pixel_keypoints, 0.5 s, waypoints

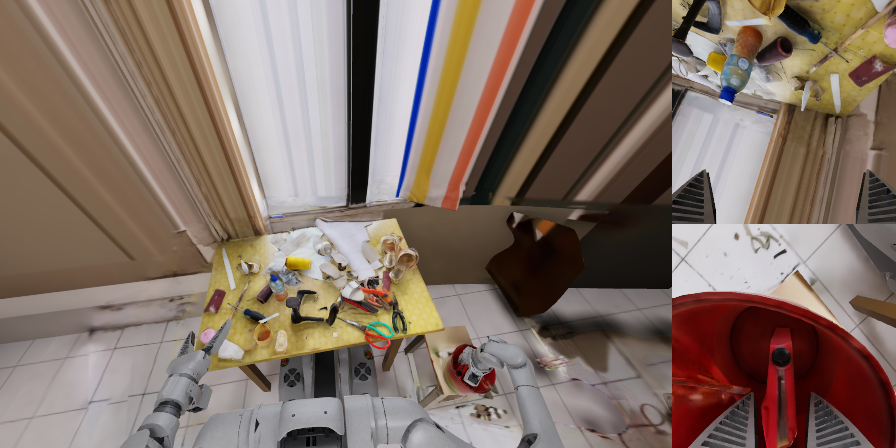R 568 617 1114, 13 57 81, -80 -42 43, 42. L -396 331 807, -6 -39 92, -94 34 8, 119. Camera 1121, -3 -69 -72

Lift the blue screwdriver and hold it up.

R654686383653704389633685397
